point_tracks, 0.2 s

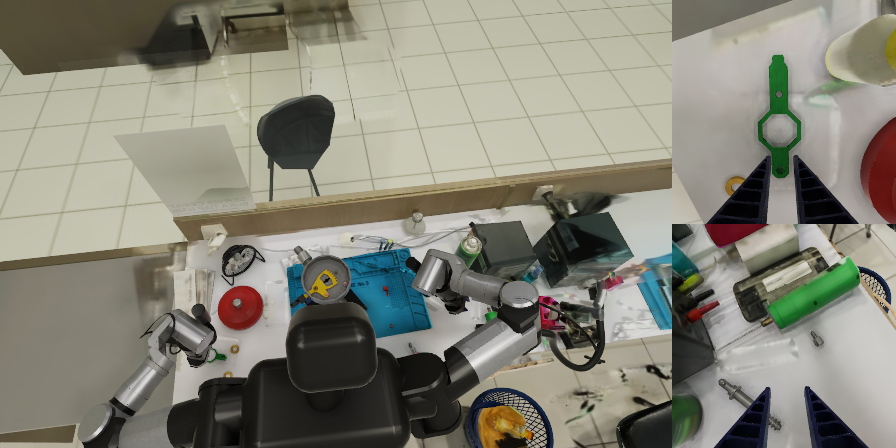R 431 266 1244, 64 46 62, -31 89 -35, 29. L -415 415 1231, -14 48 87, 16 -85 50, 21. Camera 1323, -2 -51 -86
0: (450.7, 292.2, 1.170)
1: (468.6, 297.7, 1.252)
2: (465.8, 312.2, 1.235)
10: (202.1, 343.9, 1.127)
11: (210.3, 345.2, 1.241)
12: (206.2, 358.0, 1.221)

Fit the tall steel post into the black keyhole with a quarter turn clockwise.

0: (447.9, 296.8, 1.193)
1: (465.5, 295.9, 1.280)
2: (467.3, 310.7, 1.259)
10: (202.1, 344.0, 1.127)
11: (210.3, 345.2, 1.241)
12: (206.2, 358.1, 1.221)
